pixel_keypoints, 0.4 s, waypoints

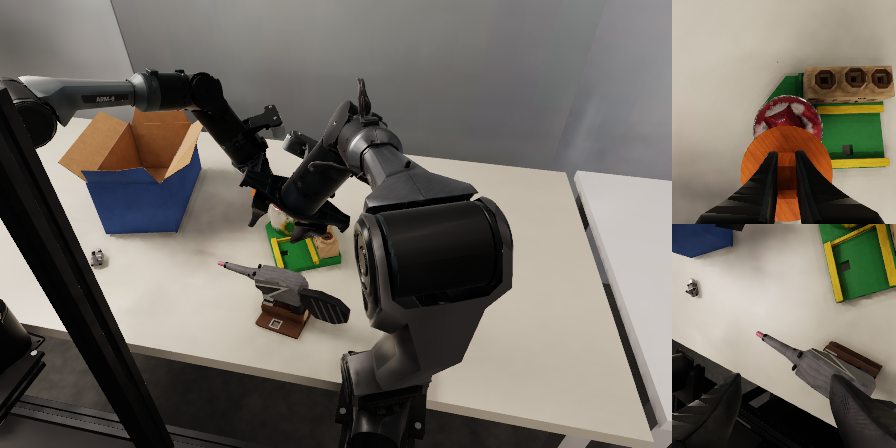R -90 3 692, -51 50 70, 85 40 34, 61. L -126 -79 885, 44 62 65, 27 61 -75, 12. Camera 630, 1 -77 -64

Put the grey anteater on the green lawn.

R477450507424530497469522517 L401370501438443507436434497
